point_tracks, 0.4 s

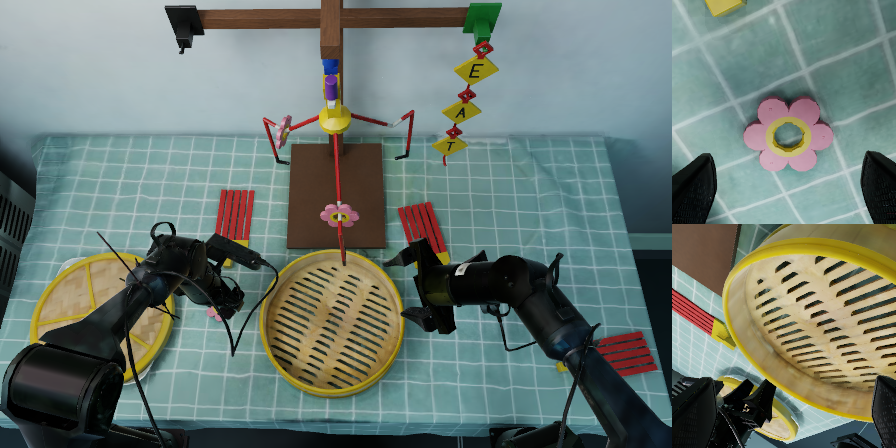R 103 99 793, -57 14 81, 31 95 6, 77. L -224 140 926, 1 42 91, 90 40 -19, 73. Camera 949, -1 -41 -91
0: (459.8, 283.5, 0.695)
1: (391.8, 257.5, 0.790)
2: (410.6, 315.3, 0.796)
10: (197.8, 278.6, 0.817)
11: (235.9, 310.6, 0.917)
12: (193.3, 289.0, 0.935)

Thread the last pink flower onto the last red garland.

0: (459.7, 283.5, 0.696)
1: (391.7, 257.3, 0.790)
2: (410.6, 315.5, 0.796)
10: (200.9, 285.0, 0.837)
11: (238.3, 314.9, 0.937)
12: (196.3, 293.2, 0.955)
